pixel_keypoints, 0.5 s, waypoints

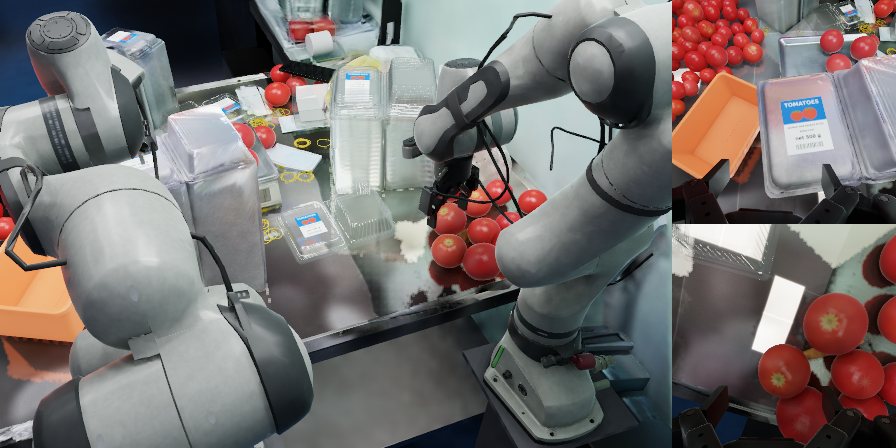R 236 -14 1319, 3 78 63, 79 -40 46, 88. L -366 -99 1020, -15 33 93, 96 -20 22, 88. Camera 1007, 0 -74 -68

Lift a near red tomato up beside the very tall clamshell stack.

R621438512598522511632491511 L265360500315403501244420499
